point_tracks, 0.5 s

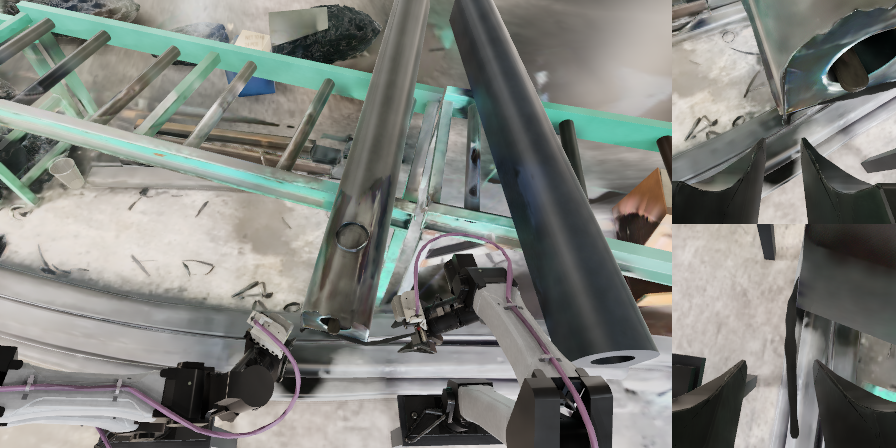R 133 241 771, -82 42 38, -15 -81 56, 50. L -100 230 740, 47 -46 75, 86 45 -25, 26. Camera 1563, 3 -55 -83
0: (452.3, 319.5, 0.726)
1: (403.0, 354.4, 0.752)
2: (394.7, 321.5, 0.791)
10: (248.4, 383.9, 0.649)
11: (296.0, 343.1, 0.734)
12: (277.4, 331.1, 0.746)

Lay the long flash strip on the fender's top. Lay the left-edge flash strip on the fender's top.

0: (445.1, 321.3, 0.740)
1: (397.3, 356.2, 0.766)
2: (389.0, 323.4, 0.805)
10: (254.2, 376.4, 0.662)
11: (300.7, 337.3, 0.746)
12: (281.9, 325.3, 0.758)
